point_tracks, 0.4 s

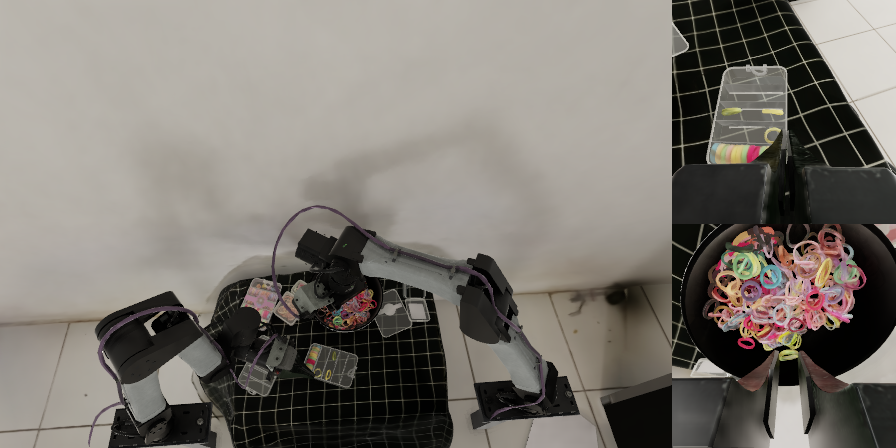R 33 152 969, -9 50 86, -58 -73 37, 17. L -59 339 932, 93 36 4, -29 81 -52, 1. Camera 993, -2 -54 -84
0: (356.8, 267.8, 0.865)
1: (354.9, 295.2, 0.962)
2: (345.4, 282.7, 0.975)
10: (259.9, 355.8, 0.926)
11: (308.4, 378.8, 0.926)
12: (311.3, 369.6, 0.937)

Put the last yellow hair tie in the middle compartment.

0: (359.2, 284.7, 0.821)
1: (342.7, 306.2, 0.919)
2: (340.3, 295.9, 0.928)
10: (260.0, 355.7, 0.926)
11: (308.5, 378.5, 0.926)
12: (311.3, 369.7, 0.937)
